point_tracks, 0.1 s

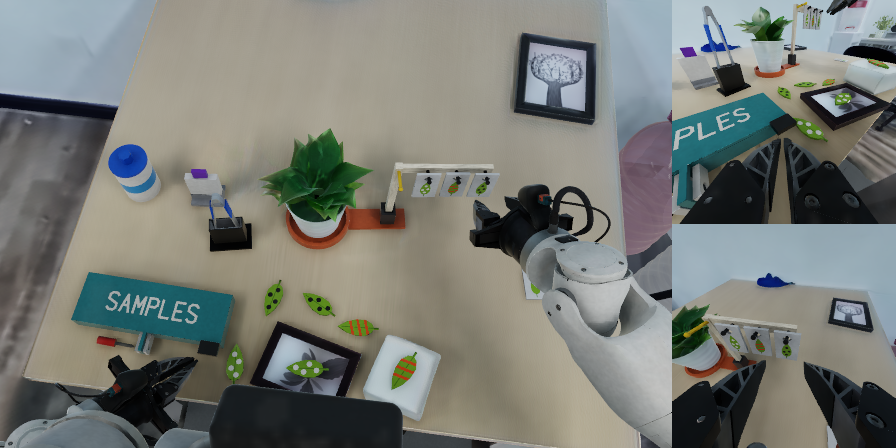R 244 -25 907, -20 -44 87, 98 -16 15, 45. L -239 229 950, 63 -34 70, 70 64 -32, 4. Camera 988, 0 -43 -90
0: (533.1, 244.2, 0.802)
1: (474.5, 211.0, 0.902)
2: (514.1, 204.3, 0.912)
10: (122.4, 407.0, 0.865)
11: (192.6, 371.1, 0.946)
12: (183.4, 360.5, 0.954)

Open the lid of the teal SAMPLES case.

0: (533.2, 244.1, 0.802)
1: (474.9, 210.9, 0.902)
2: (513.9, 204.2, 0.911)
10: (125.7, 404.5, 0.870)
11: (195.1, 368.8, 0.951)
12: (185.9, 358.3, 0.959)
